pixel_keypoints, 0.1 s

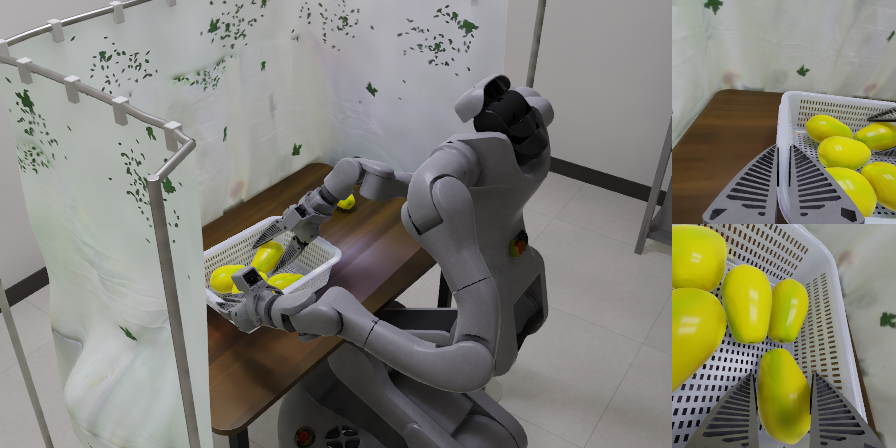R -179 85 1972, -65 63 41, -63 -76 18, 73. L -255 181 1741, -58 2 81, 69 -51 51, 14. Camera 1235, 0 -83 -56

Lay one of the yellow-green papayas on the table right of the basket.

R461506499441568500422530499 L415623500394613499384623501
